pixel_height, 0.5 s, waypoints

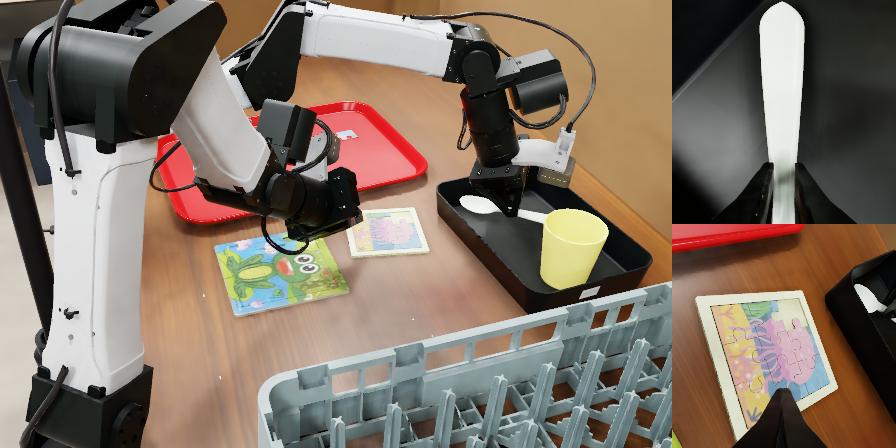R 27 513 746, 59 59 56, 79 -55 -25, 0. L 254 542 812, 35 94 0, -35 13 -93, 12. Camera 570, 0 58 82, 100 0 0

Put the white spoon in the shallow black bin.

R355224042499503500500 L510210022499500501495
